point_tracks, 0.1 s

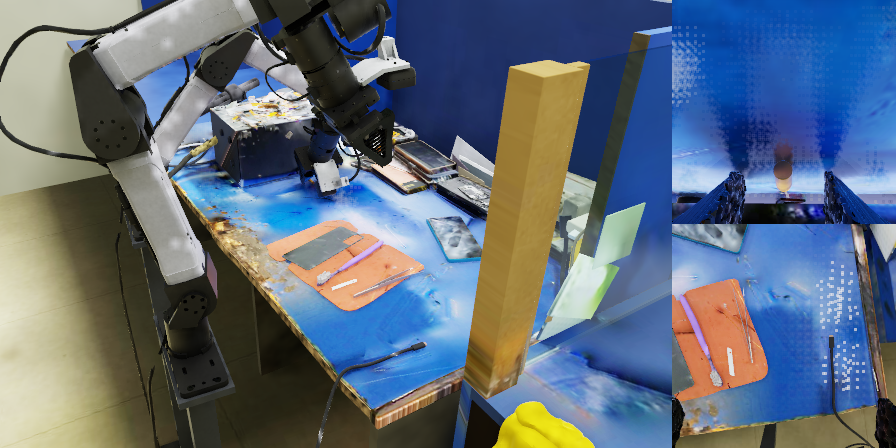R 44 -109 793, 45 66 60, 39 46 -80, 94. L -62 -114 1396, -26 51 82, -87 23 -42, 40. Camera 606, 0 -87 -50
0: (328.2, 74.1, 0.721)
1: (351.1, 131.5, 0.838)
2: (387.0, 160.4, 0.747)
10: (322.5, 146.6, 1.298)
11: (299.3, 179.5, 1.383)
12: (321.4, 174.6, 1.409)

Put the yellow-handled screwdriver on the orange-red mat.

10: (322.5, 147.2, 1.298)
11: (300.2, 180.3, 1.384)
12: (320.7, 175.8, 1.408)
